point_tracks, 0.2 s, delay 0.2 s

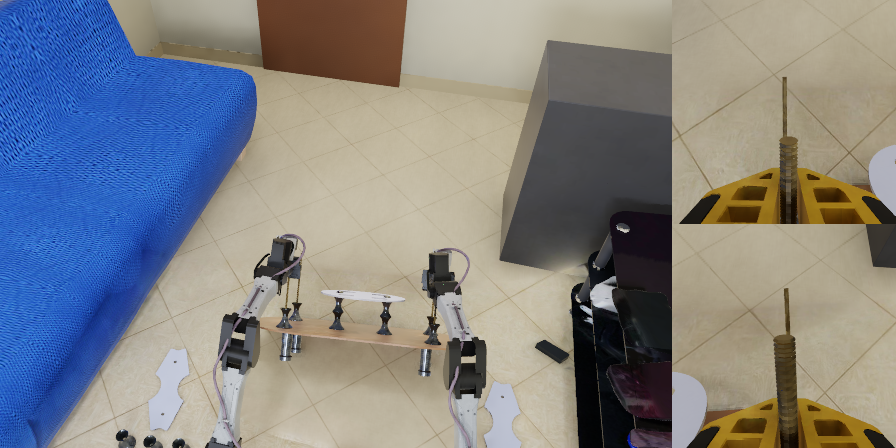R 325 171 1748, 16 -7 99, 98 12 -15, 6. L -149 127 1802, 14 -10 98, 99 8 -14, 6. Camera 1697, 0 -71 -70
0: (438.9, 284.3, 1.630)
1: (433.8, 277.0, 1.750)
2: (441.9, 278.1, 1.746)
10: (282.0, 269.4, 1.684)
11: (294.6, 263.0, 1.800)
12: (287.0, 262.3, 1.803)

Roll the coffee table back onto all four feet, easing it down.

0: (439.9, 287.8, 1.604)
1: (435.4, 276.9, 1.722)
2: (441.8, 277.5, 1.719)
10: (280.4, 274.4, 1.664)
11: (292.4, 265.3, 1.780)
12: (286.4, 264.7, 1.783)
